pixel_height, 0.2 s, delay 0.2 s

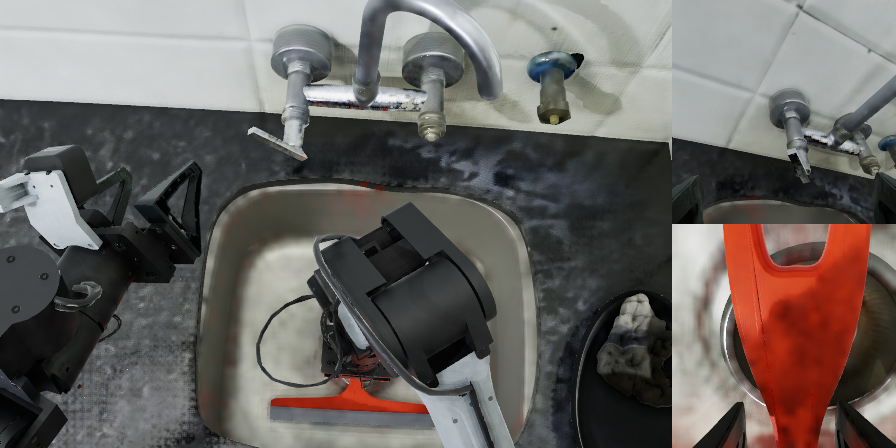R 28 1008 193, -6 100 2, 100 6 -7, 44. L -162 549 266, 31 22 93, 86 -48 -17, 83. Camera 1023, 0 93 38, 100 0 0

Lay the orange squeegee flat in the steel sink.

R364372038496501494503 L153180474500500500501
